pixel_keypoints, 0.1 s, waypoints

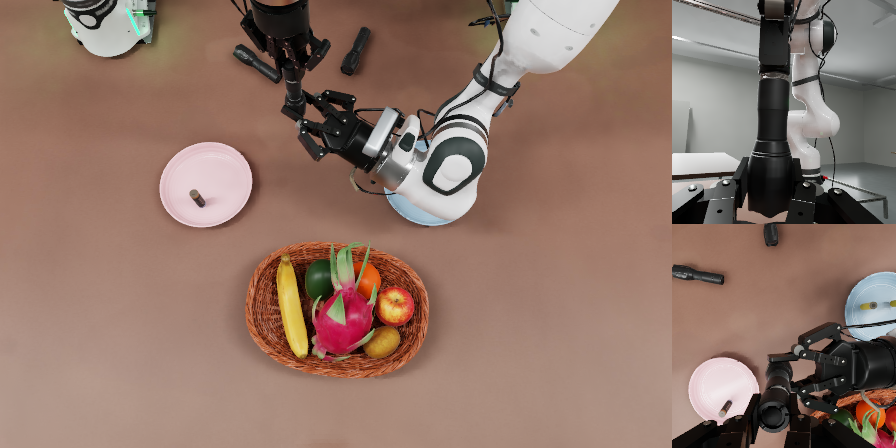R -70 -240 805, 1 33 95, 90 41 -15, 27. L -72 -210 899, -85 -51 -14, 46 -84 28, 37. Camera 1050, -2 -33 -94

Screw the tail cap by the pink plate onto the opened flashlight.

R448196514451272510463279515 L517374500462312493456326505
